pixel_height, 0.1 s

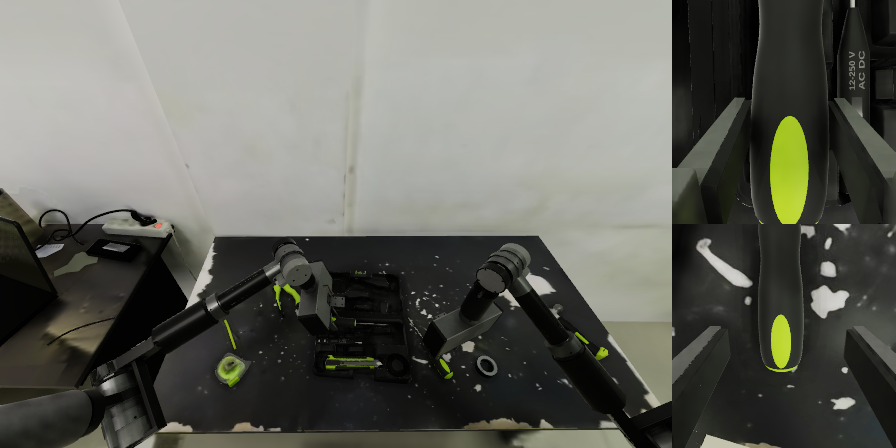R 270 698 299, 0 100 1, 91 0 41, 46. L 0 715 384, 34 94 -1, -5 0 -100, 28. Base. Camera 774, 1 69 73, 100 -1 0

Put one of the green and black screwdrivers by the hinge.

R445350073501500500501 L334321057500500500486 B500500500
